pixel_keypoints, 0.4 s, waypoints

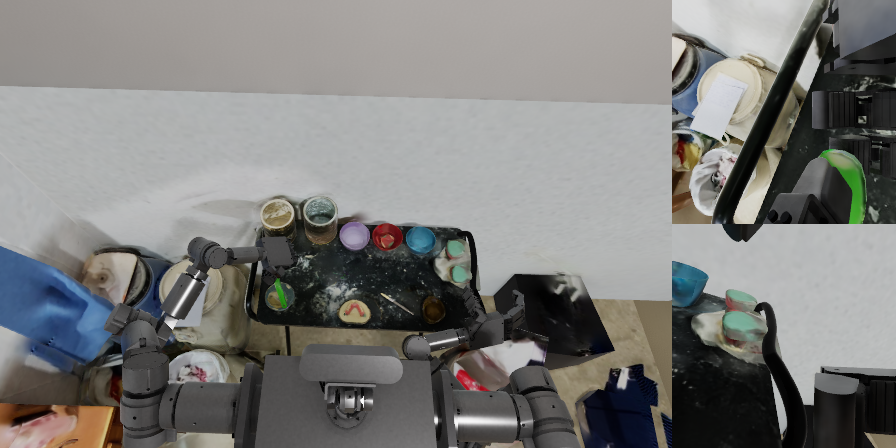R 464 230 1241, 6 -65 76, -94 -30 -19, 124, tips -60 -28 152, -103 -169 146, -79 -190 142, -6 -90 64. L -219 160 1365, -53 62 59, 43 -40 81, 0, tips -57 102 104, -55 108 108, -25 113 106, -11 105 32. Camera 1335, 1 -51 -86

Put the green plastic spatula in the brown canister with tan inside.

Rt500500500i500500500 L451537490437565491433569491t500500500i500500500
